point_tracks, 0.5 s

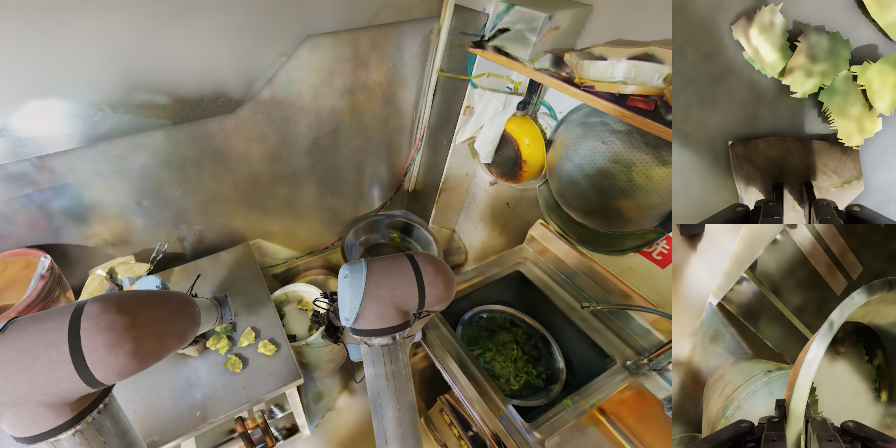R -58 386 1190, -40 50 77, -82 -57 -5, 14. L -472 376 1034, 0 70 72, 50 62 -61, 18. Camera 1018, -1 -70 -72
0: (333.0, 319.3, 1.098)
1: (324.2, 330.6, 1.191)
2: (316.7, 325.6, 1.189)
10: (176.3, 323.0, 0.948)
11: (191.0, 345.7, 1.023)
12: (188.4, 335.8, 1.046)

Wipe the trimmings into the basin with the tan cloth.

0: (333.0, 319.3, 1.098)
1: (322.7, 329.6, 1.191)
2: (318.2, 326.6, 1.190)
10: (190.4, 314.9, 0.969)
11: (203.5, 337.7, 1.043)
12: (201.3, 328.0, 1.066)
